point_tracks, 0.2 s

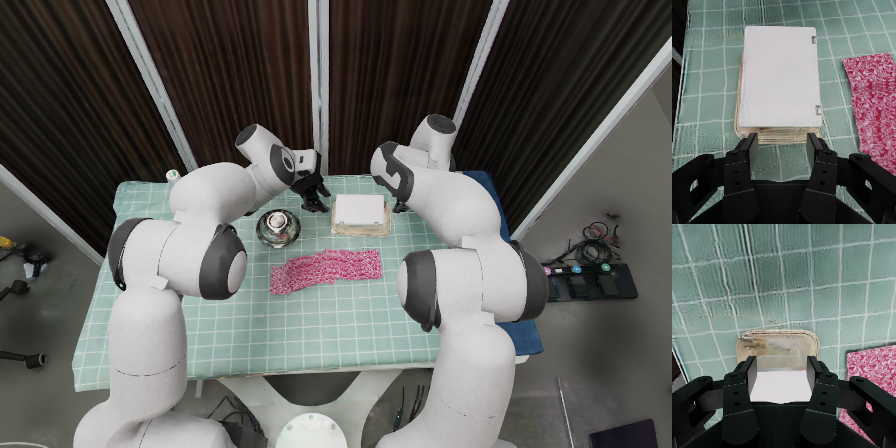R 175 -66 1266, -18 48 86, -6 87 -50, 45. L -33 -67 1286, 55 44 71, -6 87 -49, 44. Camera 1189, 2 -49 -87
0: (411.1, 177.0, 1.163)
1: (397.2, 191.5, 1.282)
2: (397.4, 210.7, 1.249)
10: (299.3, 179.5, 1.201)
11: (323.8, 210.2, 1.270)
12: (325.5, 191.5, 1.302)

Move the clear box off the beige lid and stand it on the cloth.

0: (409.5, 181.3, 1.183)
1: (396.0, 195.0, 1.302)
2: (396.2, 214.1, 1.270)
10: (301.0, 183.9, 1.221)
11: (325.2, 213.8, 1.290)
12: (326.9, 195.2, 1.322)
